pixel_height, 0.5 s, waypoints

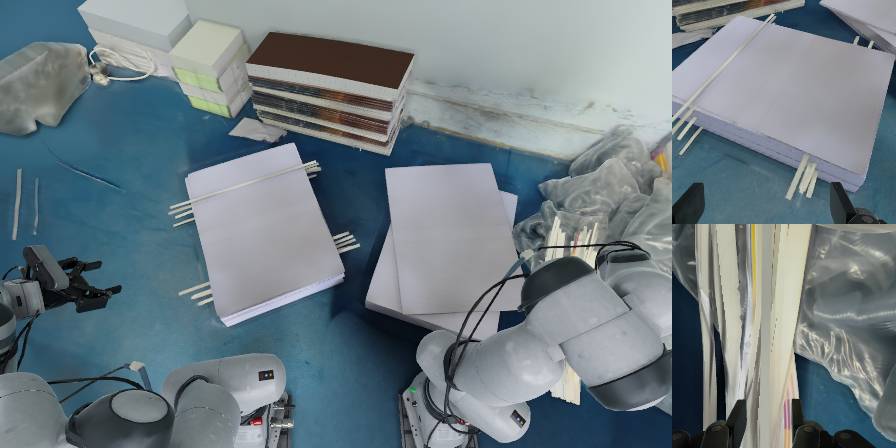R 743 1083 312, 5 97 25, 97 1 -24, 36. L -555 882 331, 50 69 52, 72 0 -69, 89. Camera 1237, 0 88 47, 100 1 0

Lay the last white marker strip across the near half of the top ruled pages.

R594308156502503498499 L111276355500500500499
